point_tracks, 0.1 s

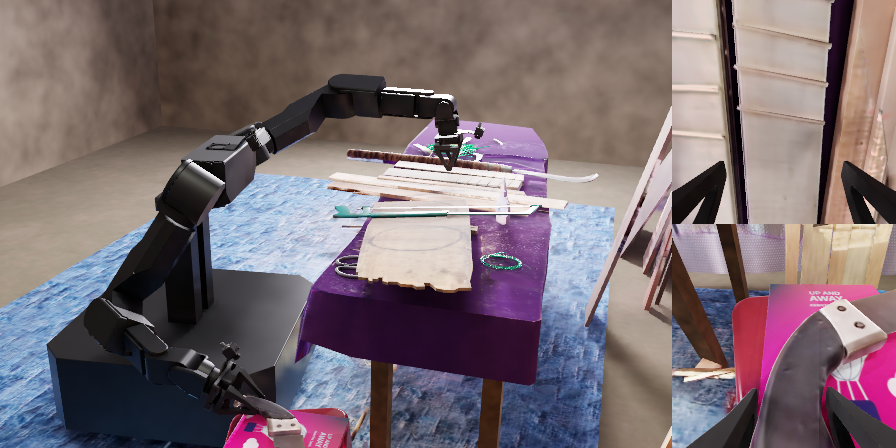R -167 374 1569, 90 43 -9, -25 32 -91, 45. L 340 -179 2225, 14 94 30, -29 33 -90, 79. Base. Camera 661, 0 -94 -34
0: (204.9, 377.9, 1.580)
1: (261.1, 395.3, 1.599)
2: (250.3, 412.2, 1.539)
10: (447.2, 123.4, 2.189)
11: (448.3, 167.8, 2.180)
12: (453.6, 159.2, 2.269)
base: (0.000, 0.000, 0.000)

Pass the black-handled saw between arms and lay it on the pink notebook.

0: (203.9, 380.2, 1.580)
1: (256.2, 403.9, 1.582)
2: (252.9, 409.3, 1.562)
